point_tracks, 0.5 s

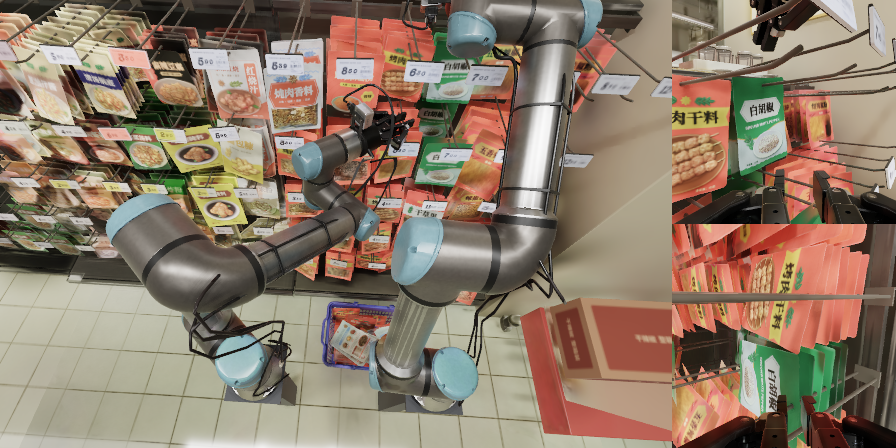R 287 -453 780, 21 -6 98, 5 -100 -7, 15. L 180 -268 843, 82 -43 39, 57 70 -42, 26. Camera 1941, 2 -53 -85
0: (464.9, 4.8, 0.663)
1: (455.3, 42.2, 0.782)
2: (456.4, 26.9, 0.779)
10: (369.7, 135.4, 0.796)
11: (411.8, 125.6, 0.833)
12: (399.9, 115.3, 0.852)

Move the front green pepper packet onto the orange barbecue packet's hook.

0: (463.0, 4.5, 0.683)
1: (454.2, 44.2, 0.800)
2: (455.2, 29.7, 0.800)
10: (369.7, 135.5, 0.796)
11: (411.7, 125.5, 0.833)
12: (399.9, 115.4, 0.852)
